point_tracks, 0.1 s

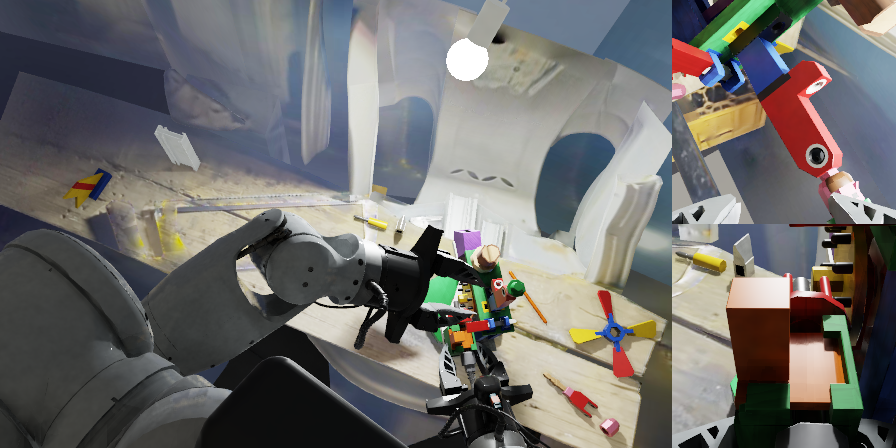R 192 197 879, -11 -64 76, 99 -13 4, 36. L 173 95 726, 87 23 43, 33 -93 -18, 34. Camera 972, 0 -33 -94
0: (485.4, 422.3, 0.787)
1: (443.1, 354.6, 0.878)
2: (478.8, 349.5, 0.880)
10: (393.9, 281.2, 0.674)
11: (480.1, 279.5, 0.721)
12: (464.2, 317.8, 0.731)

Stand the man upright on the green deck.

0: (491.6, 422.5, 0.787)
1: (457.2, 353.9, 0.878)
2: (469.9, 351.4, 0.879)
10: (391.9, 278.1, 0.669)
11: (482.8, 280.5, 0.708)
12: (459.8, 313.6, 0.731)
